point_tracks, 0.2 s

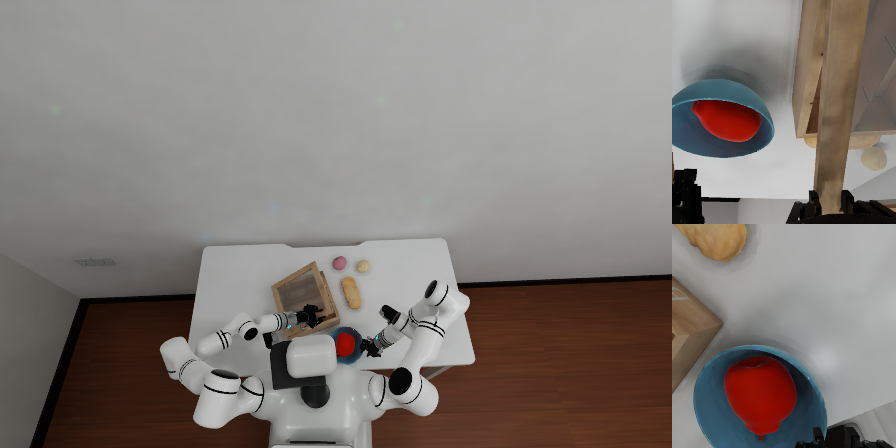R 116 499 1361, -33 55 77, 85 53 -2, 23. L -57 350 1356, 71 6 71, -37 -82 44, 24. Camera 1523, 2 -52 -85
0: (378.9, 343.2, 1.269)
1: (361.1, 349.2, 1.362)
2: (370.5, 355.1, 1.361)
10: (297.0, 318.4, 1.271)
11: (319.3, 308.9, 1.365)
12: (323.3, 319.6, 1.346)

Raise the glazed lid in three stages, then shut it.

0: (378.9, 343.2, 1.269)
1: (361.1, 349.2, 1.362)
2: (370.5, 355.2, 1.361)
10: (297.0, 318.4, 1.271)
11: (320.3, 311.8, 1.360)
12: (322.2, 316.6, 1.351)
